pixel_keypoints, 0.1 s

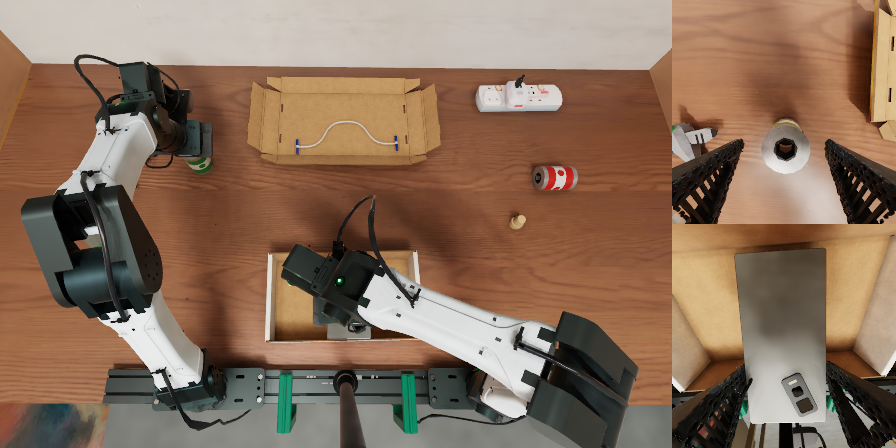R 23 157 685, 0 35 94, 100 -1 0, 78. L -315 -171 796, -4 -8 100, 100 0 4, 89. Camera 790, 1 -32 -95

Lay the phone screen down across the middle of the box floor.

R514610511488624510533623511 L331368500
